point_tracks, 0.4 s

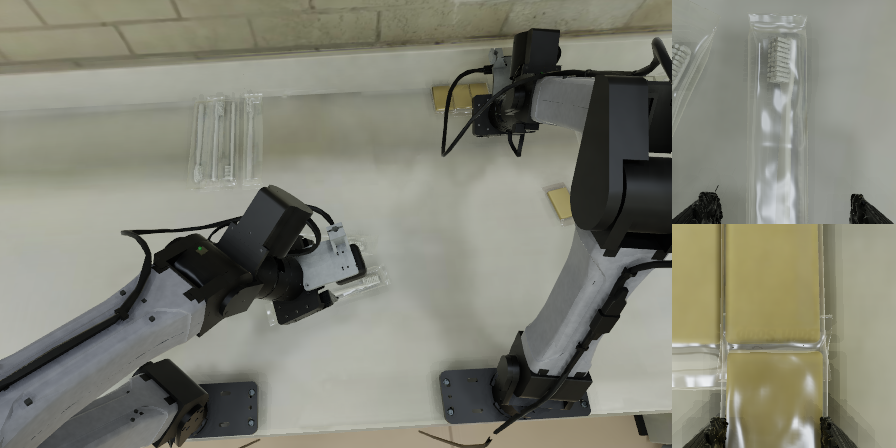R 277 -190 819, 0 -12 99, 100 -5 -1, 34. L -16 87 643, 51 20 84, 30 87 -38, 47. Camera 702, -2 -39 -92
0: (513.4, 111.5, 0.700)
1: (472.9, 120.9, 0.819)
2: (502.6, 119.4, 0.818)
10: (272.4, 276.4, 0.542)
11: (331.6, 306.7, 0.630)
12: (318.1, 263.2, 0.656)

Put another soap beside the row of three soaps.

0: (512.4, 111.4, 0.700)
1: (468.5, 120.9, 0.819)
2: (504.4, 119.0, 0.819)
10: (272.7, 275.7, 0.541)
11: (332.2, 306.4, 0.628)
12: (318.4, 262.1, 0.655)
